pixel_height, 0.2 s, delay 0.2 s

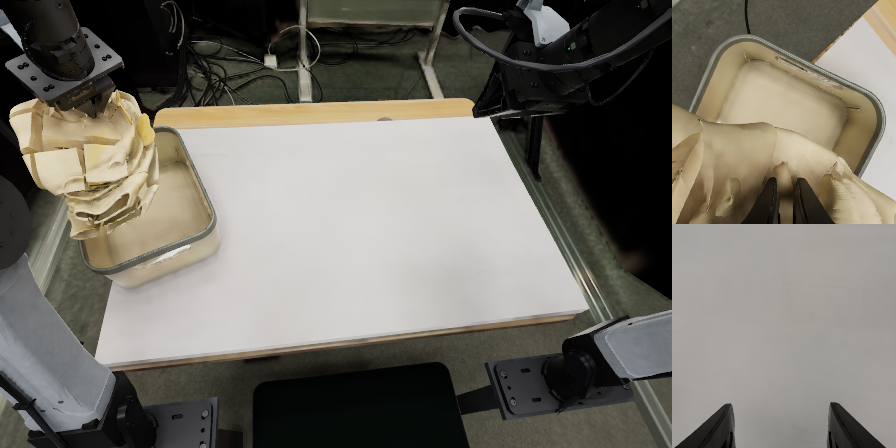R 234 302 385, -30 89 35, 94 21 27, 46. L -328 346 400, -25 95 20, 58 -2 81, 10. Camera 563, 5 84 53, 100 -6 0

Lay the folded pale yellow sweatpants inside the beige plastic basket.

R446115240491495511499 L107127173494501494490
